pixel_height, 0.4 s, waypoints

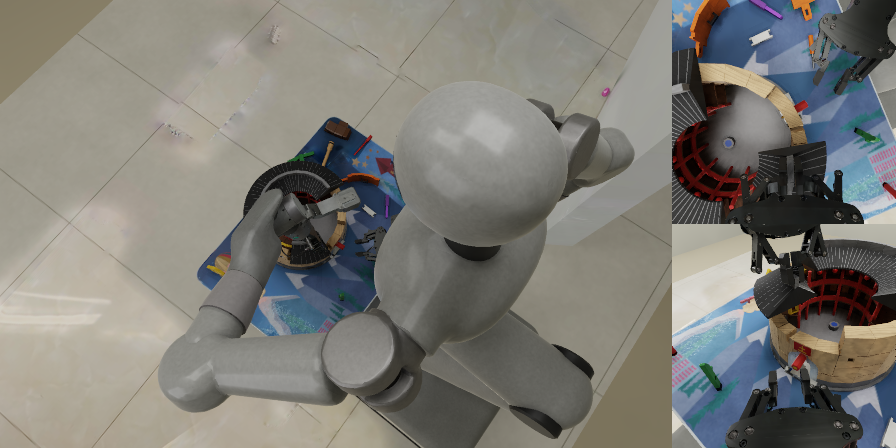R 62 1335 359, -94 34 -4, -4 0 100, 25. L -50 1270 368, 24 96 12, 48 -1 -88, 7. Camera 1431, 0 95 30, 100 0 0

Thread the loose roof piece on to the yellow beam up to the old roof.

R362248095500500500501 L314238159500504501493
